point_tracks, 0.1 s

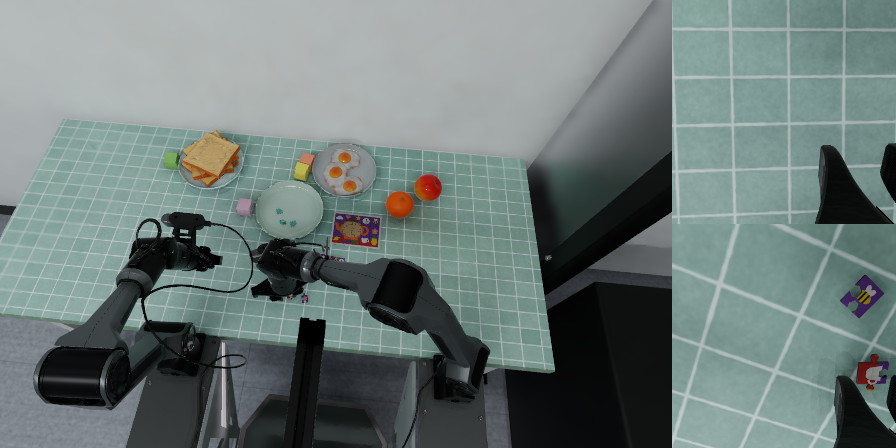R -118 167 986, -2 46 89, 96 -25 15, 24. L -320 81 965, 2 14 99, 99 10 -3, 27. Camera 979, 2 -46 -89
0: (281.7, 275.9, 0.880)
1: (277.8, 296.0, 0.983)
2: (295.6, 291.0, 0.989)
10: (179.5, 255.2, 0.846)
11: (209.6, 259.6, 0.964)
12: (189.7, 257.5, 0.965)

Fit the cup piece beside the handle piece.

0: (283.4, 276.9, 0.884)
1: (278.9, 296.7, 0.987)
2: (297.1, 291.6, 0.994)
10: (179.6, 255.2, 0.846)
11: (209.8, 259.6, 0.964)
12: (189.6, 257.5, 0.965)
